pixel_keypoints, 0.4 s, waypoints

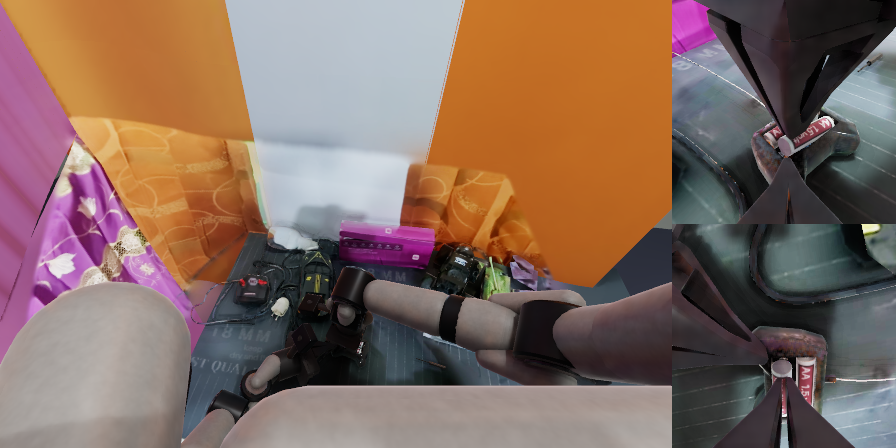R 22 259 743, -7 67 74, 39 -66 64, 3. L -9 278 748, 85 -11 51, 45 66 -61, 0. Base. Camera 771, 0 -69 -72

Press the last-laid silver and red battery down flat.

R515641505507686502512669508 L447711500498690502493680502 B500500500
